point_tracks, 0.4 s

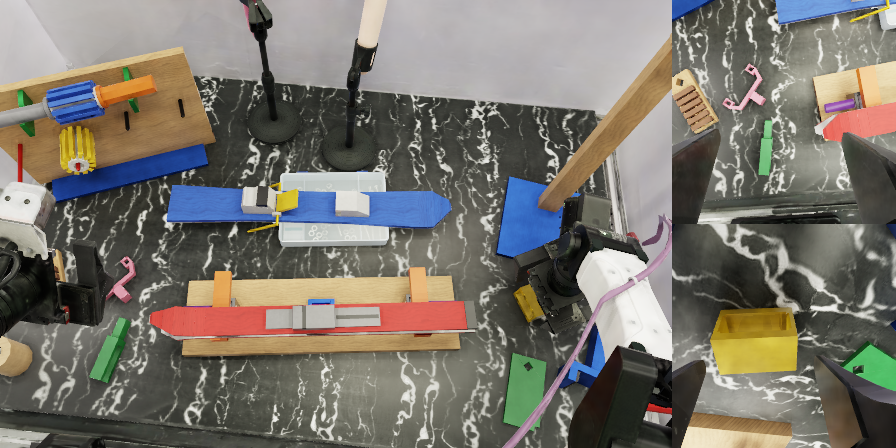R 344 128 874, 23 33 91, 33 86 -40, 82. L -330 60 634, 12 -41 90, 98 17 -5, 91. Camera 893, 1 -41 -91
0: (547.6, 282.8, 0.764)
1: (523.0, 272.3, 0.894)
2: (551.9, 326.8, 0.854)
10: (0.9, 331.2, 0.526)
11: (113.0, 280.6, 0.631)
12: (27.2, 264.9, 0.637)

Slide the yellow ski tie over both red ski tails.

0: (547.1, 284.1, 0.775)
1: (522.2, 273.0, 0.905)
2: (551.6, 326.7, 0.865)
10: (0.9, 331.2, 0.526)
11: (112.9, 280.7, 0.631)
12: (27.2, 265.0, 0.637)
